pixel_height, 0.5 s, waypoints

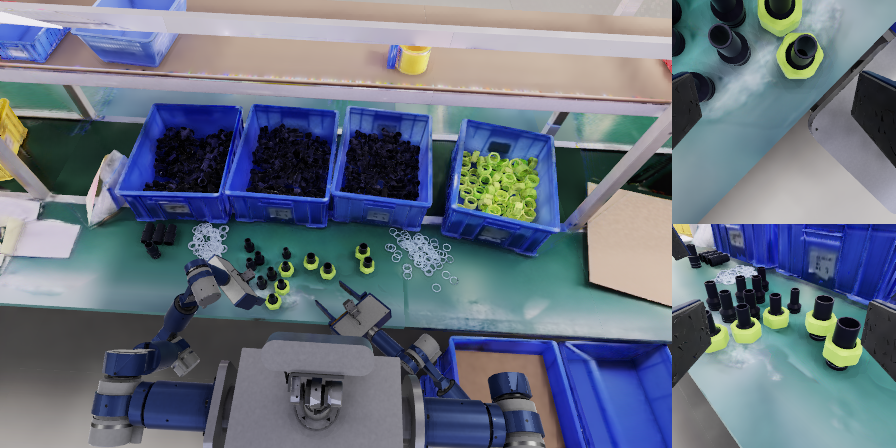R 14 1108 475, -65 26 72, 74 -1 67, 85. L -222 1117 490, 25 94 23, 66 1 -75, 85. Camera 1246, 2 84 55, 100 -3 0

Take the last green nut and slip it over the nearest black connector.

R331295138500500500501 L249290137500500500501
